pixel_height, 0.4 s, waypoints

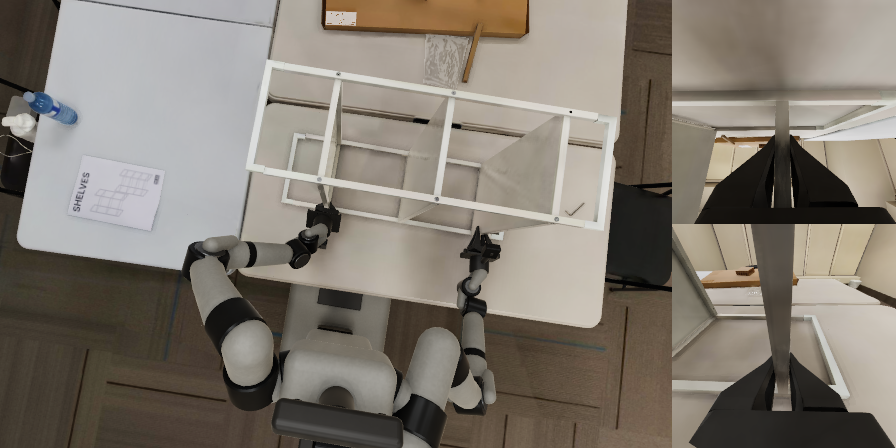R 448 1233 87, 15 22 96, 99 0 -15, 15. L -32 1244 169, 12 71 69, -99 0 17, 15. Camera 1309, 0 100 9, 100 0 0

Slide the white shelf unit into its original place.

R488226083502500500485 L335202073502500498485
